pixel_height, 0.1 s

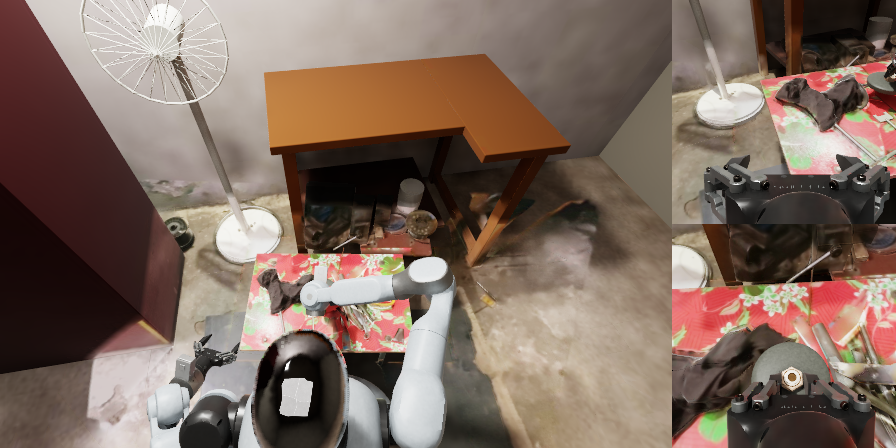R -43 1200 635, 5 85 52, 100 -1 -9, 25. L -374 1147 423, 21 57 79, 96 2 -26, 102. Camera 1281, 0 78 63, 100 0 0

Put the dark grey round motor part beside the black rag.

R326279102501490501475
